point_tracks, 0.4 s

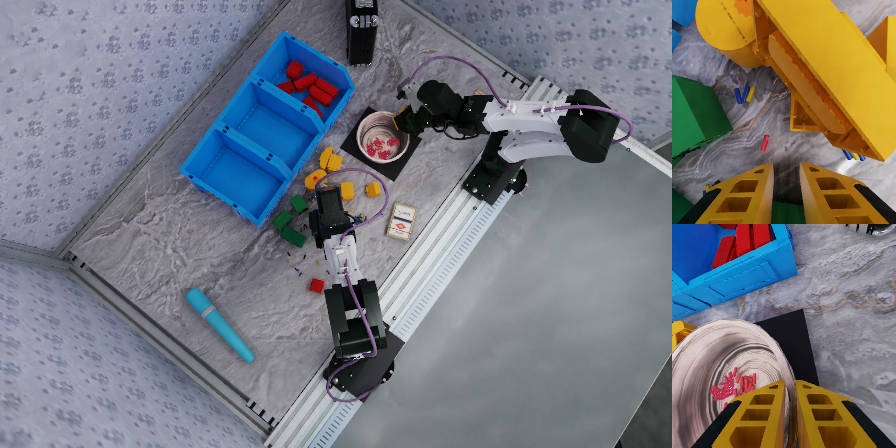R 163 -279 1306, -65 -12 75, 63 -64 44, 6. L -27 -17 1298, -15 -19 97, 99 -8 14, 18. Camera 1290, 1 -20 -98
0: (434.2, 116.0, 1.216)
1: (394.9, 120.8, 1.300)
2: (400.6, 115.3, 1.311)
10: (331.9, 226.4, 1.182)
11: (332.6, 216.9, 1.301)
12: (318.3, 218.0, 1.296)

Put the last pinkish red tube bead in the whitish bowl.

0: (434.2, 116.0, 1.215)
1: (395.4, 120.3, 1.301)
2: (400.1, 115.8, 1.310)
10: (328.5, 224.1, 1.177)
11: (327.2, 213.2, 1.295)
12: (313.3, 214.4, 1.289)
